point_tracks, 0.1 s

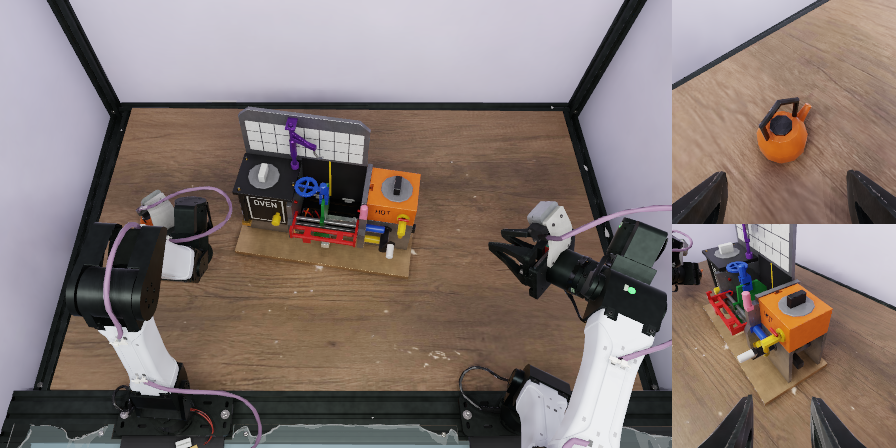R 264 28 814, -66 -38 65, 71 -61 36, 27. L -375 5 1090, -62 -27 74, 71 -60 37, 62. Camera 979, 1 -51 -86
0: (575.3, 275.4, 0.736)
1: (493.6, 251.3, 0.806)
2: (511.2, 232.6, 0.823)
10: (181.9, 243.6, 1.002)
11: (175.4, 215.0, 1.105)
12: (143.2, 238.3, 1.075)

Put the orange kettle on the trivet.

0: (575.3, 275.3, 0.736)
1: (493.5, 251.4, 0.806)
2: (511.4, 232.4, 0.823)
10: (176.8, 242.1, 1.009)
11: (172.3, 214.1, 1.114)
12: (139.5, 236.4, 1.084)
